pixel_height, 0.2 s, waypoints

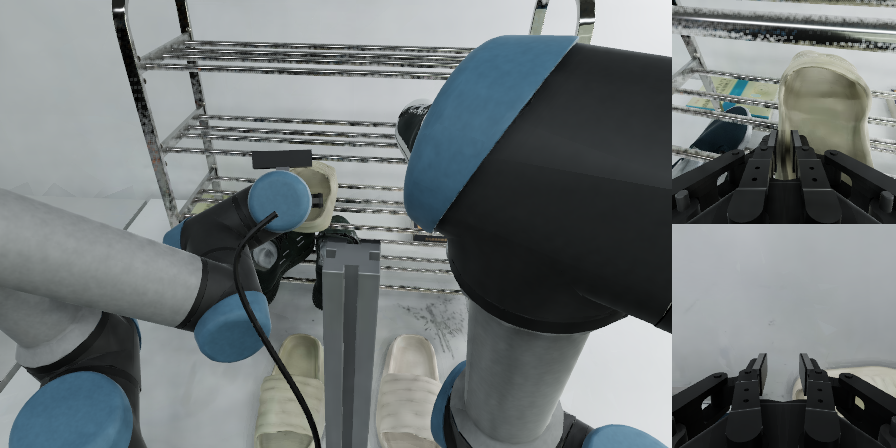R 417 509 551, -1 100 -1, -12 -1 -99, 30. L -91 436 706, -8 53 84, 100 1 9, 11. Camera 693, 0 57 82, 100 0 0

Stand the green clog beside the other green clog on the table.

R585288184500500500500 L285207256500500500489
